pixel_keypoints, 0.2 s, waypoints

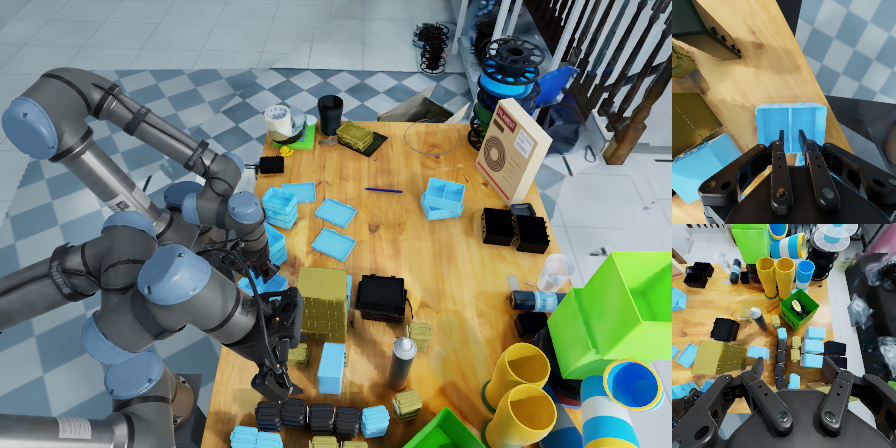R -59 236 755, 48 58 66, -2 76 -65, 88. L -213 152 1294, 1 64 77, -85 -41 35, 24. Camera 1159, 0 -64 -77

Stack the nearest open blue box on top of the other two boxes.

L422548511423580509432588511
